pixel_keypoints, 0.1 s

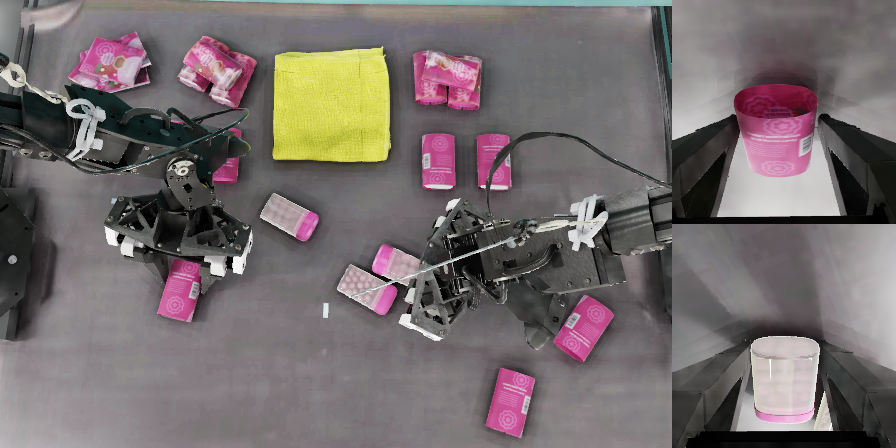R 103 62 807, -22 17 96, -40 88 -25, 34. L -181 65 801, -11 61 78, 98 22 -4, 41. Camera 806, 0 -28 -96

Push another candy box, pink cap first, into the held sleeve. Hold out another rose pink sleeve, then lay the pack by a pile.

R629553471594547474580596477 L343458438377565447334557445
